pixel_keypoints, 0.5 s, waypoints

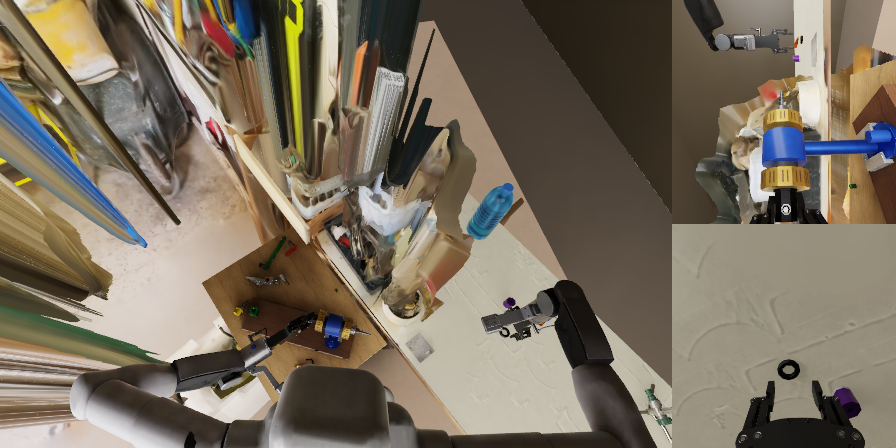R 514 303 1147, -2 47 88, -18 -87 46, 43. L -70 268 1106, 84 -47 27, -1 47 88, 24. Camera 1202, 1 -47 -88

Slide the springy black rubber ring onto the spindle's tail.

R690640507676669509669643505 L438676500476642491475640510
